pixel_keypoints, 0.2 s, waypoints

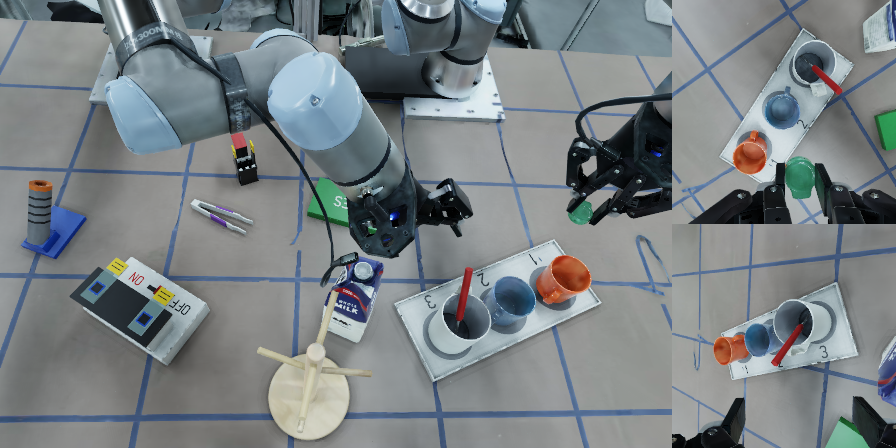R 126 25 610, 49 44 75, -87 33 37, 88. L 331 -20 577, -8 51 86, -84 -49 21, 27. Camera 772, 8 -51 -86

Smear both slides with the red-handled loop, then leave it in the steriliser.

R606526542657569553583563556 L812389500742471495756483505
